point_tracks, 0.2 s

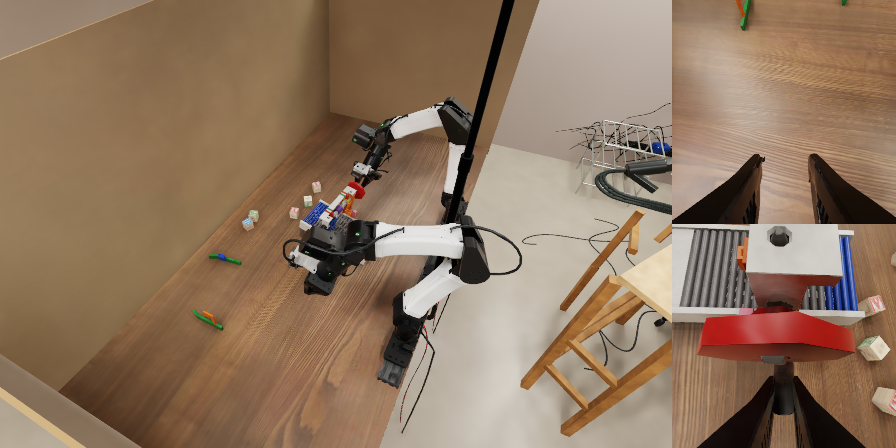R 76 -123 1409, -46 85 26, -84 -51 19, 13. L -66 160 1020, -48 49 73, 30 -69 66, 32. Camera 1046, 0 -70 -72
0: (373.0, 160.4, 1.378)
1: (361.0, 192.2, 1.406)
2: (353.2, 187.7, 1.412)
10: (332.3, 266.2, 0.933)
11: (314.2, 277.4, 1.038)
12: (307.3, 293.1, 1.003)

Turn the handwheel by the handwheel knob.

0: (378.0, 158.9, 1.361)
1: (364.5, 190.6, 1.383)
2: (359.7, 188.0, 1.387)
10: (332.3, 266.2, 0.933)
11: (314.2, 277.3, 1.038)
12: (307.2, 293.3, 1.003)
